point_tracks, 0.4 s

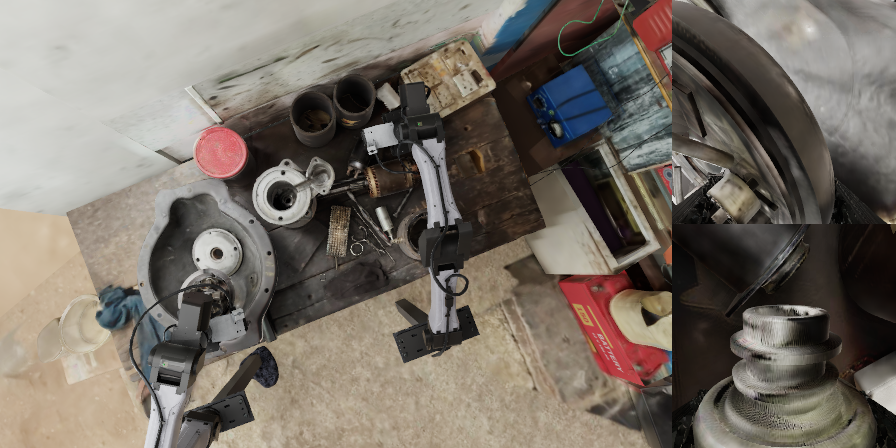R 141 -229 1339, -21 -12 97, -28 -94 -18, 59. L -288 206 1180, -7 -15 99, 20 97 16, 44. Camera 1404, 0 -5 -100
0: (408.9, 130.3, 1.222)
1: (396.5, 148.0, 1.346)
2: (388.2, 117.4, 1.332)
10: (195.0, 336.6, 1.062)
11: (209.1, 330.6, 1.185)
12: (202.0, 303.3, 1.175)

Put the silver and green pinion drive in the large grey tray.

0: (413.5, 128.2, 1.182)
1: (396.2, 132.7, 1.300)
2: (392.6, 117.6, 1.289)
10: (198.3, 326.7, 1.091)
11: (213.9, 317.6, 1.211)
12: (211.8, 309.1, 1.210)
